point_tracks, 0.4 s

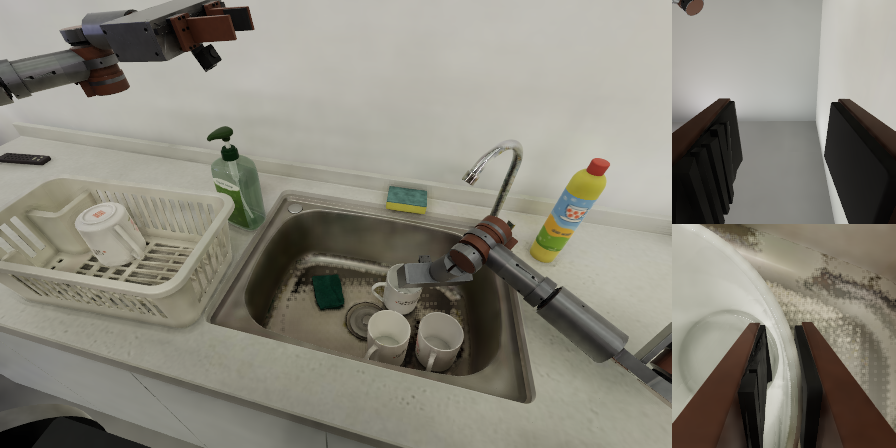R 217 148 823, -2 31 95, 100 -4 4, 10. L -131 -257 410, 94 15 -32, 33 -68 65, 34. Base. Head 15 42. Camera 536, 0 -74 -68
0: (435.1, 273.9, 0.709)
1: (414.3, 281.8, 0.822)
2: (426.0, 281.2, 0.823)
10: (162.2, 27.8, 0.448)
11: (244.6, 18.0, 0.428)
12: (221.7, 29.4, 0.392)
base: (0.000, 0.000, 0.000)
head: (0.261, 0.733)

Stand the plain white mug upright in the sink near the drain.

0: (435.0, 273.6, 0.709)
1: (410.4, 281.6, 0.822)
2: (429.7, 280.7, 0.824)
10: (162.3, 27.9, 0.449)
11: (244.6, 18.0, 0.428)
12: (221.8, 29.4, 0.393)
base: (0.000, 0.000, 0.001)
head: (0.260, 0.732)
